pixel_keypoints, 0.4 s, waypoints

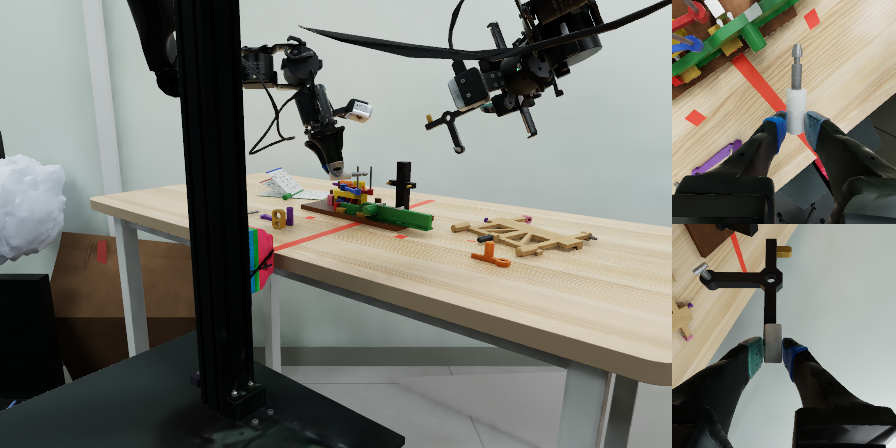R 229 -193 737, -18 10 98, -33 -94 4, 15. L 0 -91 845, 32 95 5, 21 -2 -98, 15. Camera 230, 0 -97 -25

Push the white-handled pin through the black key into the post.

R628363571606393565603375562 L483325475515416483510421463
